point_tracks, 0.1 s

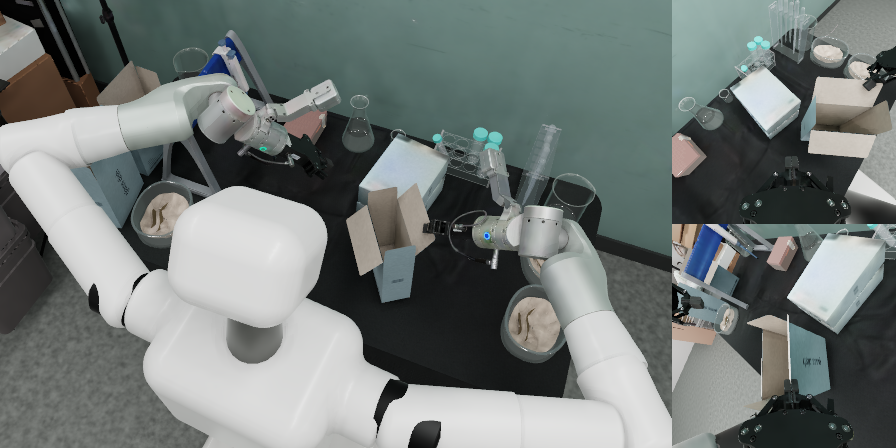R 179 9 1194, -57 -3 82, 81 16 57, 1. L -19 -116 1211, 64 24 73, 29 80 -52, 0. Camera 1255, 0 -55 -83
0: (476.4, 231.4, 1.096)
1: (425.2, 227.8, 1.188)
2: (433.0, 229.6, 1.200)
10: (283.1, 143.7, 1.124)
11: (327.9, 168.4, 1.206)
12: (325.0, 160.7, 1.216)

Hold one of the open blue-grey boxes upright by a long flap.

0: (484.9, 238.4, 1.102)
1: (431.5, 232.0, 1.190)
2: (438.4, 234.6, 1.203)
10: (301.4, 148.9, 1.111)
11: (343.6, 176.3, 1.194)
12: (341.0, 168.3, 1.204)
